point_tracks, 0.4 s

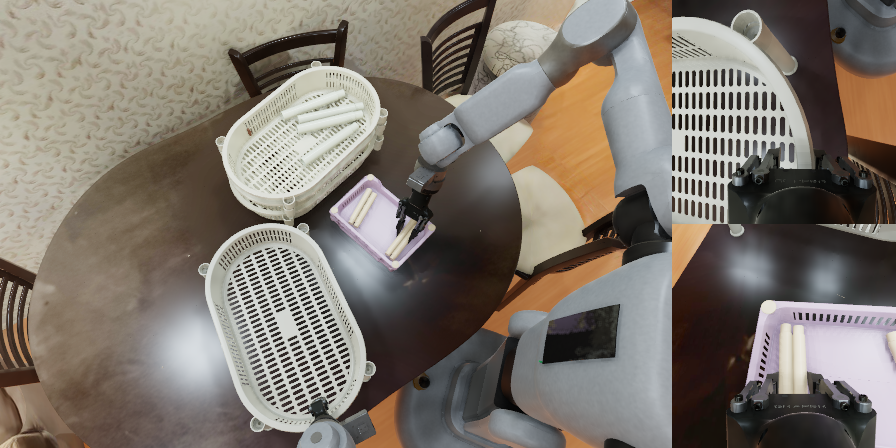R 185 38 1123, -20 75 64, -78 -51 36, 33. L -26 422 933, -4 18 98, 41 90 -15, 36. Camera 1107, 0 -43 -90
0: (417.8, 204.0, 1.047)
1: (411.8, 243.2, 1.113)
2: (395.6, 233.0, 1.132)
10: (325.2, 426.1, 0.815)
11: (329.7, 421.7, 0.929)
12: (319.7, 398.1, 0.937)

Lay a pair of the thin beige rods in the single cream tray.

0: (418.0, 202.2, 1.039)
1: (406.8, 238.6, 1.111)
2: (400.6, 234.8, 1.119)
10: (325.5, 427.8, 0.807)
11: (330.7, 424.6, 0.920)
12: (319.3, 397.8, 0.930)
